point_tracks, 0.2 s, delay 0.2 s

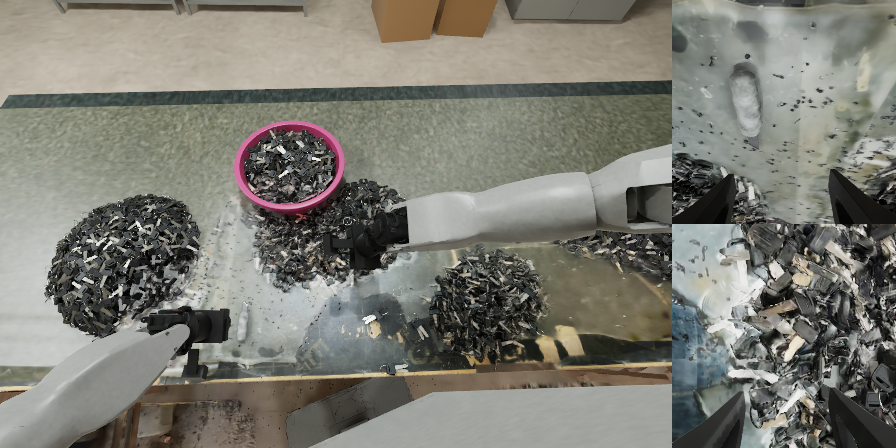R 39 82 844, -36 34 87, -6 -94 34, 50. L -280 233 775, 5 22 97, -100 2 4, 57. Base. Head -20 63. Camera 897, 0 -46 -89
0: (372.9, 242.2, 0.740)
1: (352.3, 269.8, 0.832)
2: (350.1, 243.0, 0.856)
10: (191.7, 327.7, 0.658)
11: (199.8, 323.7, 0.776)
12: (232.1, 323.5, 0.773)
base: (0.000, 0.000, 0.000)
head: (-0.355, 1.103)

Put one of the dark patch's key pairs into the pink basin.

0: (382.0, 257.0, 0.724)
1: (364.8, 286.8, 0.814)
2: (357.2, 259.4, 0.839)
10: (191.8, 327.5, 0.658)
11: (199.7, 323.5, 0.776)
12: (232.3, 323.3, 0.773)
